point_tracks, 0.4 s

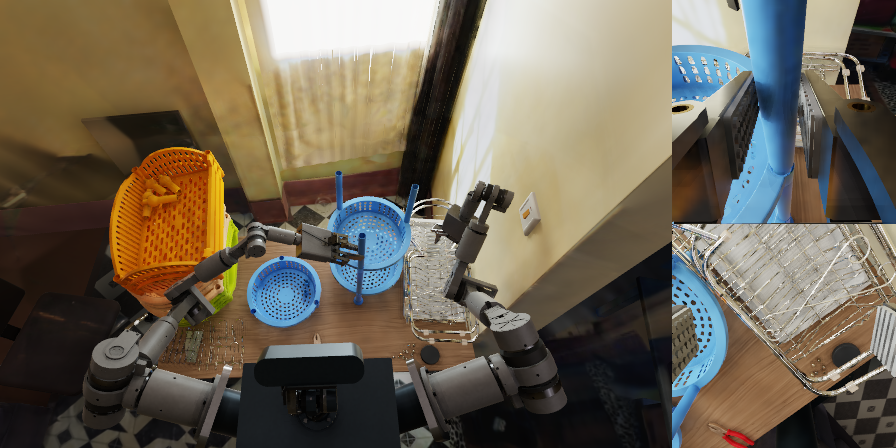R 373 84 1249, 1 54 84, 74 56 -36, 81. L 68 89 1153, 88 22 42, 3 86 -51, 20. Camera 1464, -3 -52 -86
0: (457.9, 230.5, 1.147)
1: (435.7, 240.6, 1.267)
2: (461.6, 258.3, 1.230)
10: (323.1, 245.3, 1.103)
11: (358.6, 259.0, 1.143)
12: (357.8, 247.2, 1.163)

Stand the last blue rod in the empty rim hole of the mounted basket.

0: (457.9, 230.5, 1.148)
1: (435.7, 240.6, 1.267)
2: (461.6, 258.3, 1.231)
10: (323.7, 246.7, 1.108)
11: (358.8, 259.9, 1.149)
12: (358.2, 249.4, 1.167)
